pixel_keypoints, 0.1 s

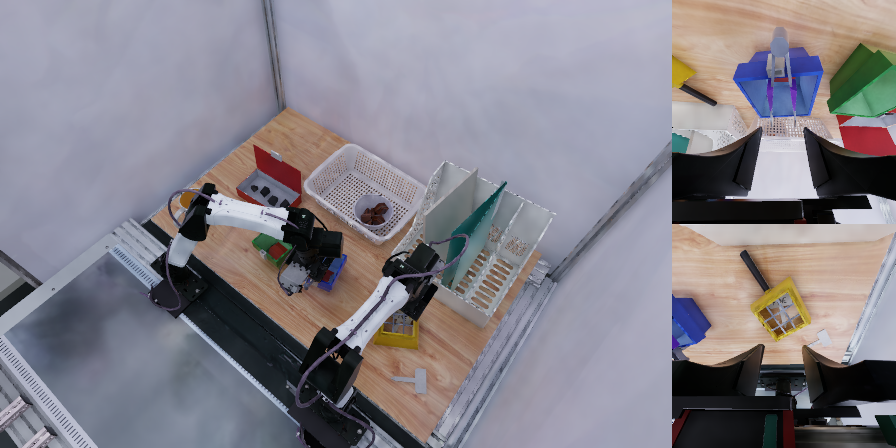R 174 215 1142, 22 30 93, 77 53 -35, 59. L -42 88 1256, 10 39 91, -86 -43 28, 60. Camera 1235, 0 -55 -84

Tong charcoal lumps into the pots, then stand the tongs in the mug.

R562613500553609501580637499 L480527513473539513499559511
